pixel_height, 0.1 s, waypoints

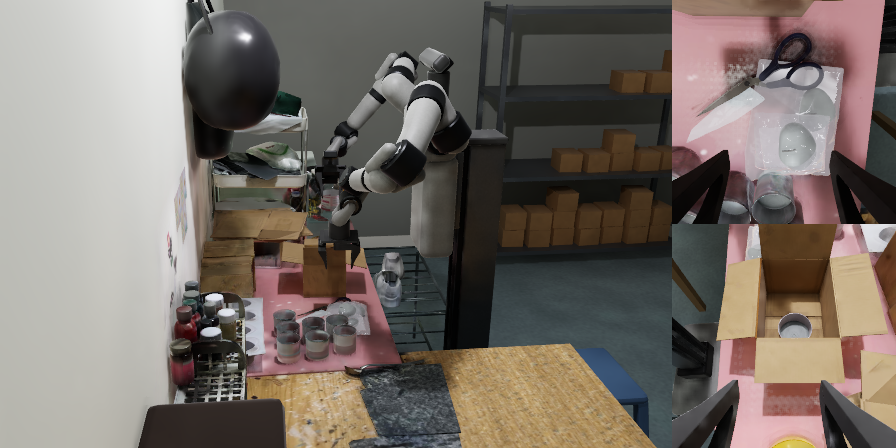R -16 656 2071, 2 64 -77, -100 0 -2, 50. L 8 747 1723, 0 99 12, 100 0 2, 65. Camera 897, 0 34 94, 100 0 0

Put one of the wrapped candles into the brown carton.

R331194241500500500499 L340268144503499500499
